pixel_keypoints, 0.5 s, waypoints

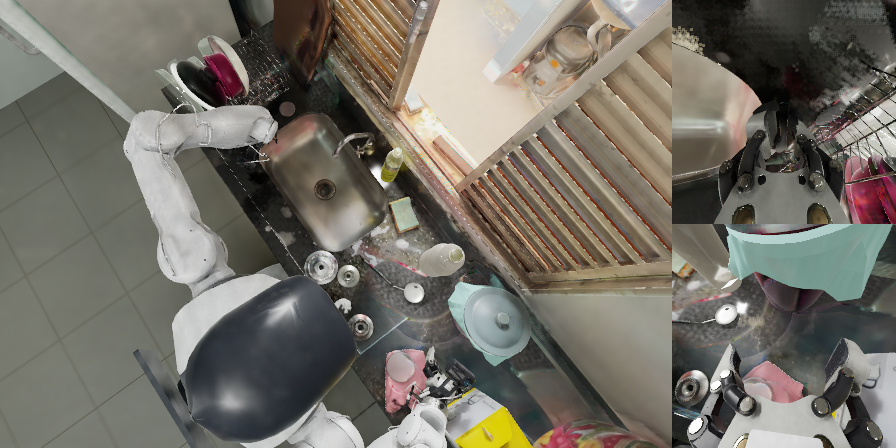R 329 393 1030, 51 -52 69, 78 62 -10, 120. L -285 -309 1287, -23 -7 97, -87 -43 -24, 13. Camera 1222, 0 -19 -98

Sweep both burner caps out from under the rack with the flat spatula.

L416377483418389490423392485
